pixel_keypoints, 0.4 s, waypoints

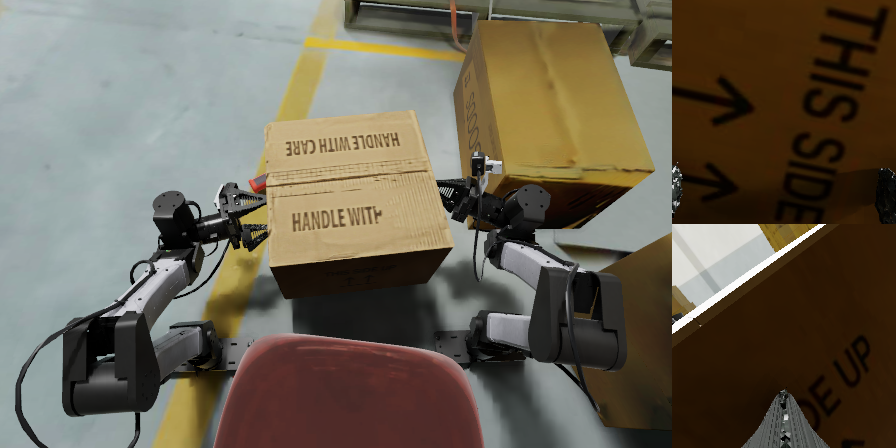R 202 -82 757, -90 -40 18, 36 -42 83, 0. L -144 -19 758, 95 -25 18, -1 -62 -79, 94. Camera 881, -1 -46 -89

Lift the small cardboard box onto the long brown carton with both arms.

R657467427597442417597435418 L374494422430453397441501420
